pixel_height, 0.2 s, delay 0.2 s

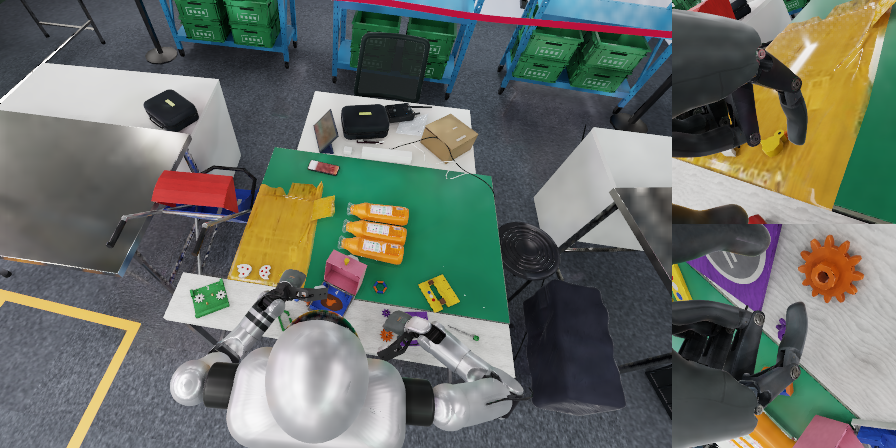R 250 1288 339, -2 100 1, -83 -2 56, 35, tips 16 99 123, 8 134 140, -4 97 79, -24 102 82, -45 98 76. L -113 1252 510, 7 98 19, -49 20 -85, 50, tips -4 -88 130, -6 -140 144, -11 -95 78, -31 -98 78, -52 -94 71. Camera 1341, 2 84 54, 100 -3 0

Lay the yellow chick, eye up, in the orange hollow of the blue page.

R393334053500500500503t500500500i500500500 L282273056501494528506t500502501i500499500
